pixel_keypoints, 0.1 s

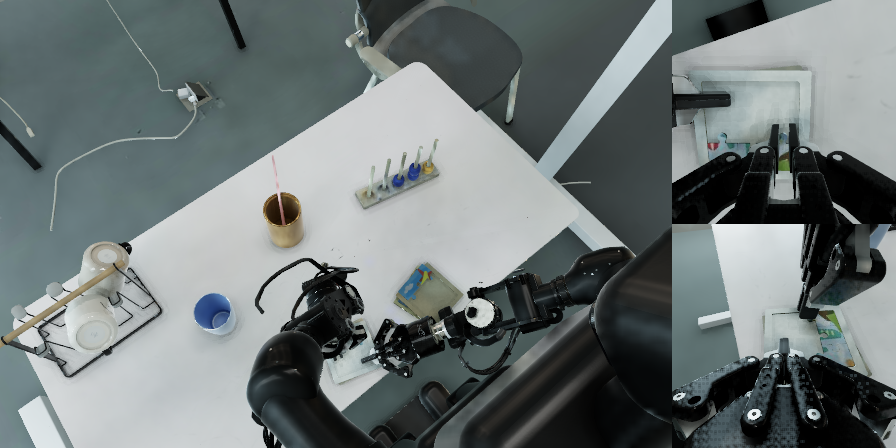R 67 287 1059, -83 43 35, -29 -88 38, 0. L 2 273 1055, 5 51 86, -94 32 -13, 11. Camera 1108, 0 -40 -92

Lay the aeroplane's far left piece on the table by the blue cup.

R581672500 L498666505495696505507689504
